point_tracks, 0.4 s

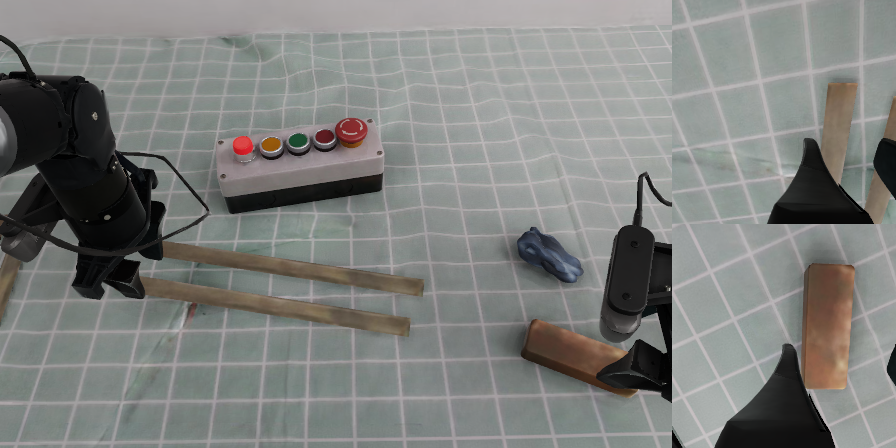R 249 103 482, -27 47 84, 42 -73 54, 63. L -203 47 570, 3 62 79, 19 -78 60, 40. Camera 517, -3 -60 -80
0: (744.1, 292.1, 0.381)
1: (613.9, 383.6, 0.460)
2: (627.3, 303.5, 0.504)
10: (97.1, 193.0, 0.476)
11: (151.6, 246.3, 0.588)
12: (128.1, 294.3, 0.552)

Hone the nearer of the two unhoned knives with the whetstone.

0: (726.7, 297.4, 0.393)
1: (602.6, 386.3, 0.471)
2: (616.8, 307.1, 0.516)
10: (103.7, 202.9, 0.488)
11: (156.2, 252.9, 0.601)
12: (132.8, 301.5, 0.564)
